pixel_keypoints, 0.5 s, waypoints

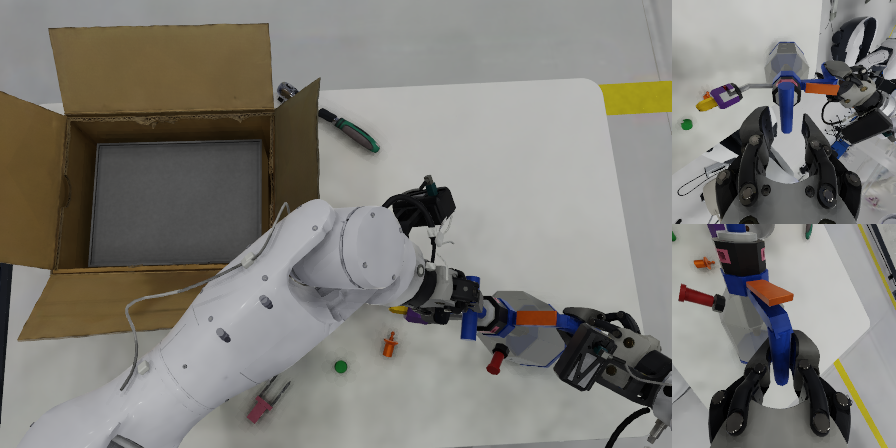R 305 128 810, -53 -40 75, 47 -87 -14, 17. L 157 98 758, 64 29 72, 76 -9 -64, 38. Camera 970, 0 -25 -97

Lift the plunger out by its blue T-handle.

R811723500724654499733634502 L587596531644626544630626512
